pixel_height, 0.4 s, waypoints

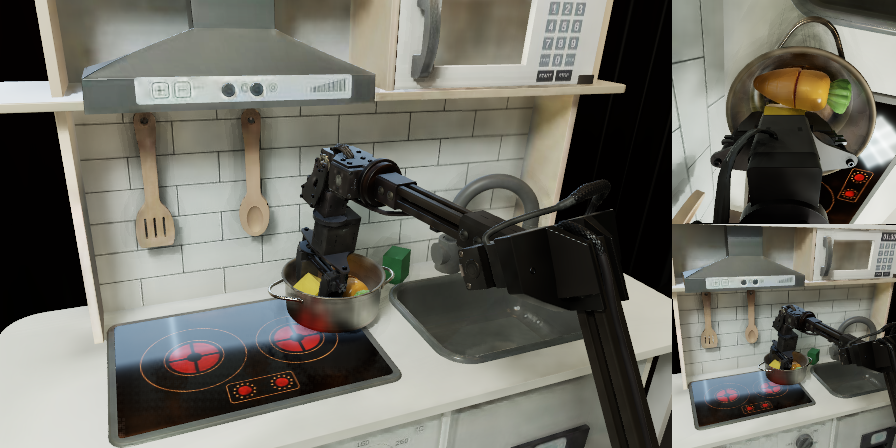R -13 319 576, -13 99 9, 51 14 -85, 42. Camera 416, 1 38 92, 100 -3 0

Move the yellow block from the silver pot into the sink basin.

R326259137523501515483
